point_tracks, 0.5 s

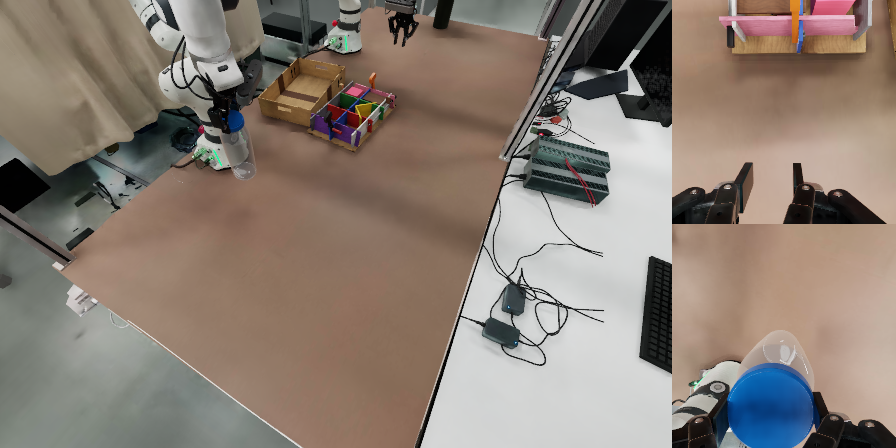R -290 -283 838, -10 42 90, -19 88 -44, 69. L 290 -829 1386, -4 65 76, -84 -44 33, 38. Camera 858, -2 -59 -81
0: (220.5, 85.1, 0.730)
1: (236.3, 109.8, 0.857)
2: (225.3, 133.6, 0.818)
10: (405.3, 11.2, 1.295)
11: (394.0, 40.8, 1.395)
12: (405.4, 43.8, 1.376)

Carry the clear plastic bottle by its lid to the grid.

0: (279.2, 46.1, 0.814)
1: (279.3, 81.3, 0.927)
2: (275.5, 90.9, 0.900)
10: (405.3, 11.1, 1.294)
11: (393.9, 40.8, 1.395)
12: (405.5, 43.8, 1.376)
